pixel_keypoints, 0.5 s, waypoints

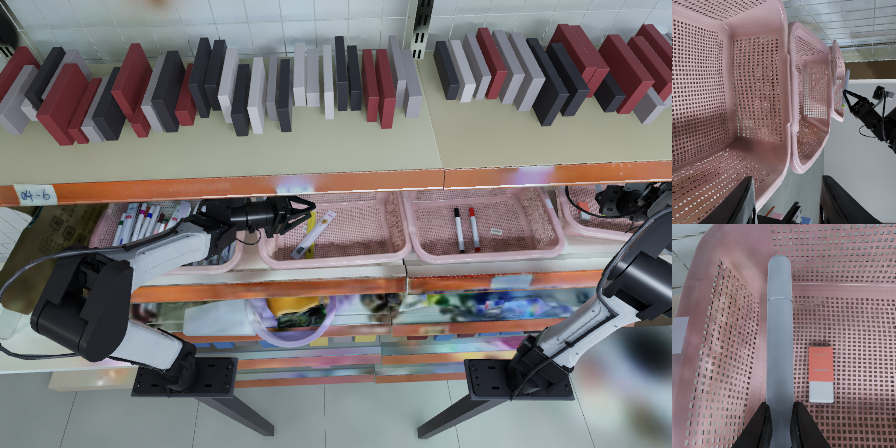R 630 -63 922, 1 -22 97, 99 15 3, 11. L -64 -30 854, 87 -11 48, 36 -53 -77, 31. Camera 867, -1 -55 -84

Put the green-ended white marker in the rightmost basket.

R812479553772464547781466546 L417488497475470496466491501
